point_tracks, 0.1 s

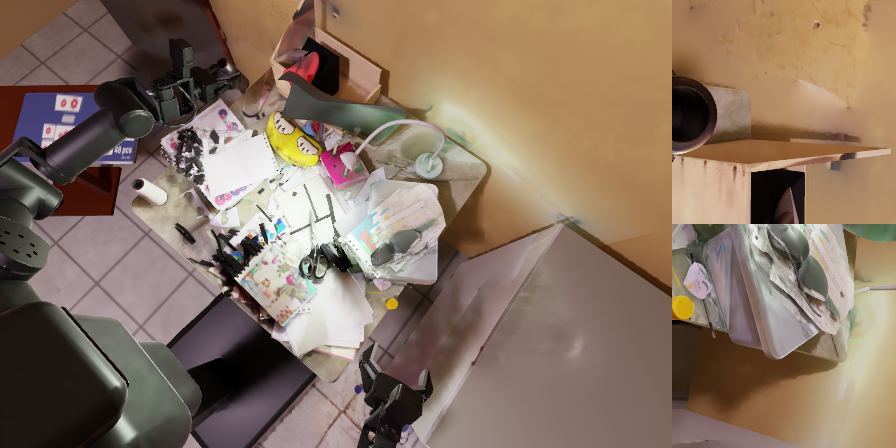R 138 273 678, 37 -57 73, 89 44 -12, 107. L -295 -421 895, 58 -58 58, 78 60 -17, 40. Camera 892, 0 -27 -96
0: (386.2, 408.2, 0.590)
1: (373.9, 338.0, 0.686)
2: (428.4, 366.8, 0.671)
10: (195.3, 88.2, 0.826)
11: (238.6, 79.6, 0.890)
12: (223.3, 68.5, 0.901)

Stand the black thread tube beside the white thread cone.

10: (198.2, 97.6, 0.828)
11: (238.9, 86.3, 0.890)
12: (234.3, 82.3, 0.894)
